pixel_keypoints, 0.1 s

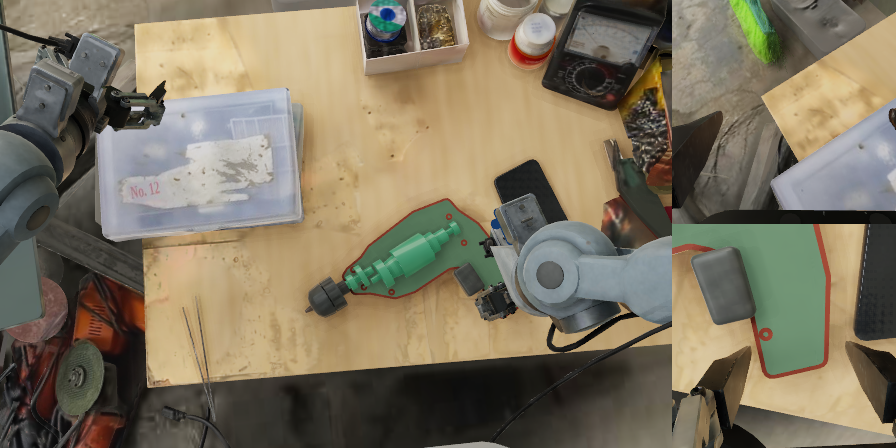R 228 97 1139, 1 18 98, 92 -38 6, 65. L -245 -187 1012, 17 -53 83, 89 44 9, 101. Camera 1168, 0 -19 -98

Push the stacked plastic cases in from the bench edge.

R702594464649632467713592469 L240311512326325522246221518
